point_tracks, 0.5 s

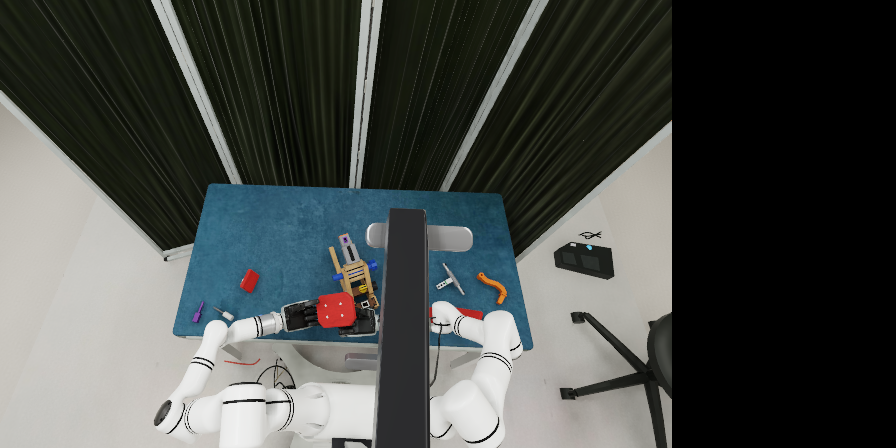R 8 247 1050, -56 -55 -62, -82 22 53, 23, tips -9 79 131, -8 126 138, -15 90 84, -33 89 79, -52 94 76. L -40 226 1065, 75 -47 -46, 56 8 83, 36, tips -7 64 136, -5 122 143, 5 84 86, 23 85 82, 42 91 79. Camera 1268, 1 -48 -88
0: (360.2, 324.9, 1.125)
1: (344.9, 308.7, 1.039)
2: (332.7, 310.2, 1.062)
3: (-0.009, 0.079, 0.131)
4: (-0.008, 0.126, 0.138)
5: (-0.015, 0.090, 0.084)
6: (-0.033, 0.089, 0.079)
7: (-0.052, 0.094, 0.076)
10: (293.7, 315.8, 1.120)
11: (327.8, 300.3, 1.088)
12: (316.5, 302.1, 1.042)
13: (-0.007, 0.064, 0.136)
14: (-0.005, 0.122, 0.143)
15: (0.005, 0.084, 0.086)
16: (0.023, 0.085, 0.082)
17: (0.042, 0.091, 0.079)

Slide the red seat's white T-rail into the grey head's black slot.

0: (360.2, 325.0, 1.126)
1: (341.6, 309.2, 1.045)
2: (335.9, 309.8, 1.056)
10: (294.4, 315.4, 1.119)
11: (325.3, 300.7, 1.072)
12: (321.3, 301.4, 1.056)
13: (-0.007, 0.072, 0.134)
14: (-0.005, 0.113, 0.140)
15: (0.006, 0.084, 0.087)
